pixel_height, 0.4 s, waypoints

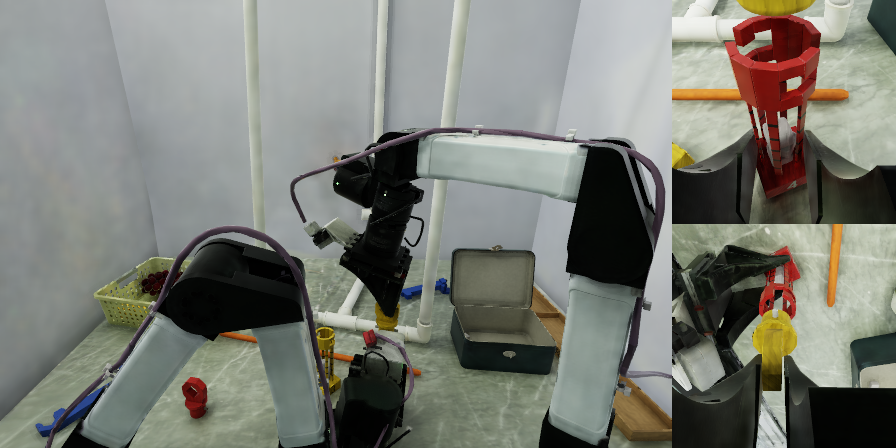R 83 327 509, -20 98 7, 34 0 94, 12. L 82 481 509, 26 5 96, 97 1 -26, 31. Camera 520, 0 35 94, 100 0 0

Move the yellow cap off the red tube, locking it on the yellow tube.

R387305193500500500488 L382381038500500500533
